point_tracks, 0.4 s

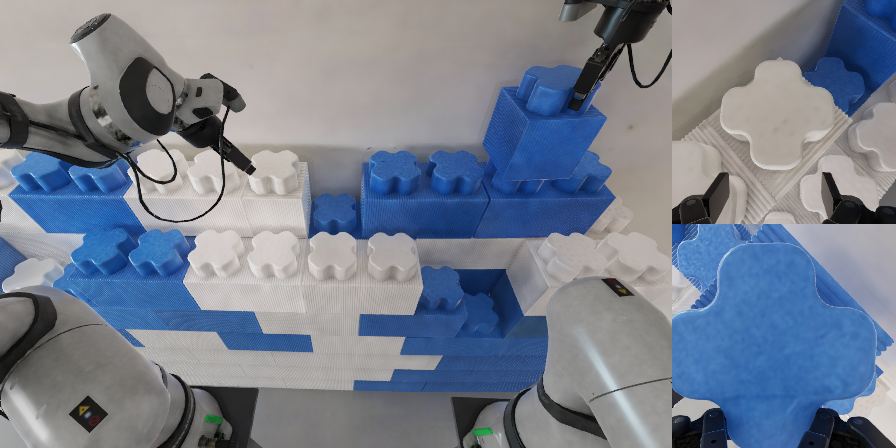R 484 -246 641, 1 67 75, 71 -53 47, 57. L -216 -138 743, 35 37 86, 69 53 -50, 78. Camera 1603, -2 -67 -74
0: (619.3, 32.9, 0.552)
1: (573.3, 107.0, 0.623)
2: (586.9, 93.3, 0.659)
10: (205.8, 131.9, 0.640)
11: (253.9, 173.5, 0.719)
12: (230.8, 154.9, 0.768)

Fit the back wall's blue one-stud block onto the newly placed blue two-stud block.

0: (609.3, 52.8, 0.574)
1: (568.8, 117.9, 0.656)
2: (575.3, 111.4, 0.673)
10: (220.2, 145.7, 0.680)
11: (263.7, 184.2, 0.760)
12: (241.2, 165.9, 0.808)
